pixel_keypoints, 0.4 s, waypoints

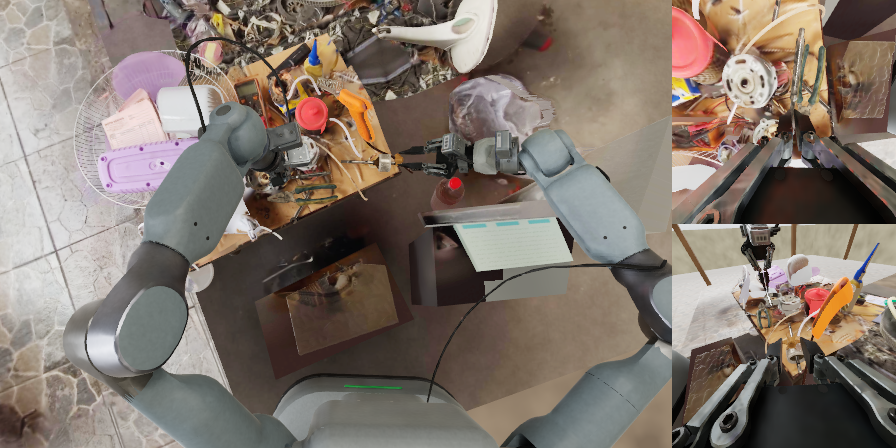R 154 -149 987, -89 -4 45, 12 -98 16, 27. L -109 -110 1001, 19 13 97, 23 96 -17, 5. Camera 1055, 0 -17 -99

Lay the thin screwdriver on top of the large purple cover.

R561423463513421486516409480 L395395439421419447418408446
